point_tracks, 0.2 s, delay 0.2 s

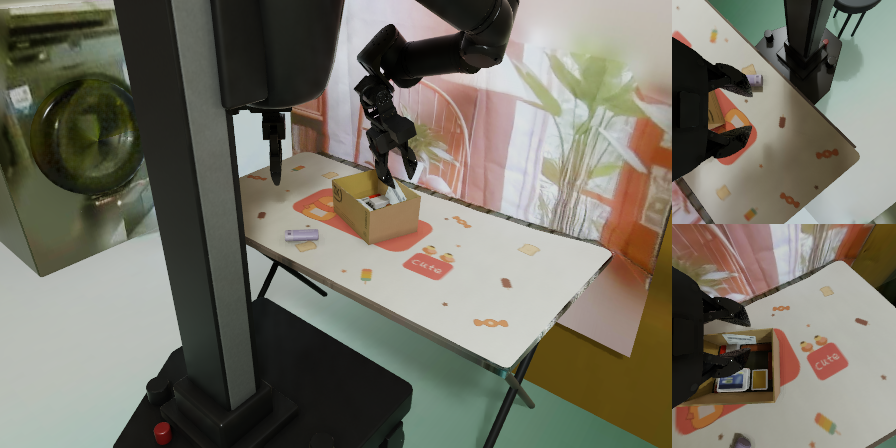R 165 -108 1273, 33 73 60, -86 49 -12, 43. L -152 -120 1306, 0 87 50, -7 -49 87, 57. Camera 672, 0 -87 -50
0: (388.8, 141.7, 1.201)
1: (411.8, 175.2, 1.277)
2: (390.7, 187.0, 1.269)
10: (274.8, 133.6, 1.246)
11: (277.8, 171.9, 1.339)
12: (277.0, 184.2, 1.273)

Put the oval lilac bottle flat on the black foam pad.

0: (417.8, 136.3, 1.160)
1: (439.4, 173.8, 1.235)
2: (409.2, 185.8, 1.224)
10: (280.3, 140.9, 1.235)
11: (283.0, 179.0, 1.328)
12: (282.4, 191.9, 1.261)
